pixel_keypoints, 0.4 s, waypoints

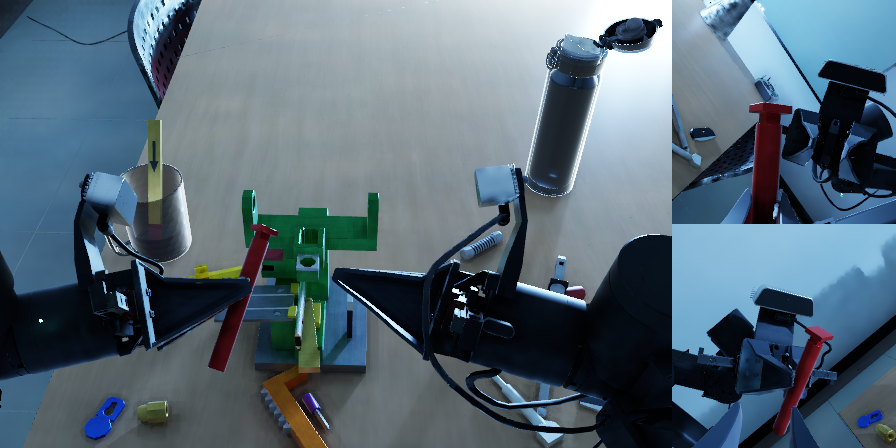R 15 39 479, -94 -28 18, 18 3 98, 23. L -75 49 513, 96 -21 16, 12 -19 -97, 12. Camera 600, 0 -76 -65

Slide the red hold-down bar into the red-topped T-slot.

R729691418541617517574597509 L193621625340593715334604679
